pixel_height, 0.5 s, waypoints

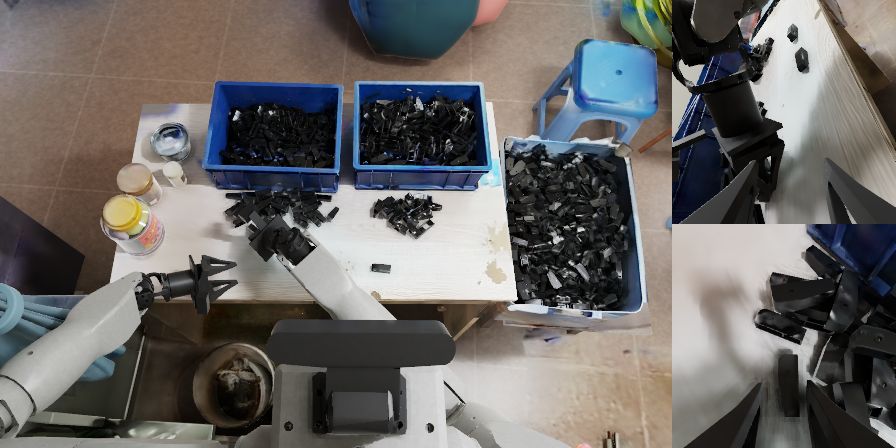R -225 1246 495, -55 70 46, 64 0 76, 31. L -266 1178 363, 90 32 29, -7 76 -64, 45. Camera 1268, -2 92 38, 100 2 0

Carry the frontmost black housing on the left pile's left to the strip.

R257233018499500499501 L232274090500500500501
